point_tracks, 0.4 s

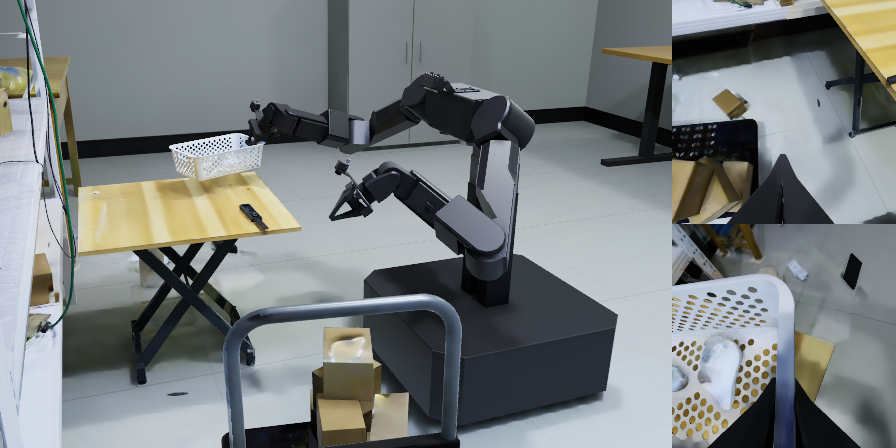R -288 -274 2388, -58 53 61, 71 -4 70, 11. L -5 -19 1724, -81 58 14, -8 -34 94, 0. Camera 1200, 0 -94 -34
0: (269.8, 121.5, 2.314)
1: (247.6, 143.3, 2.377)
2: (254.9, 143.7, 2.399)
10: (373.8, 187.8, 1.707)
11: (333.7, 215.0, 1.733)
12: (334.3, 217.7, 1.714)

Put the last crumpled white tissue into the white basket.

0: (270.2, 137.3, 2.338)
1: (250.5, 159.3, 2.405)
2: (255.2, 159.4, 2.419)
